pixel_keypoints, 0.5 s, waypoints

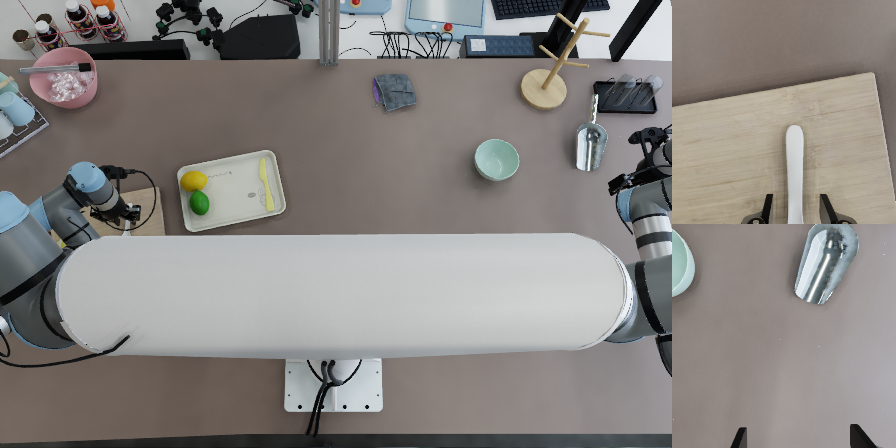R 785 -93 1519, -6 32 94, 98 -16 12, 88. L -615 -8 1639, -2 34 94, 100 -3 3, 44. Camera 1591, 1 -35 -94

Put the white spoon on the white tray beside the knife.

L278475507305498507281499506
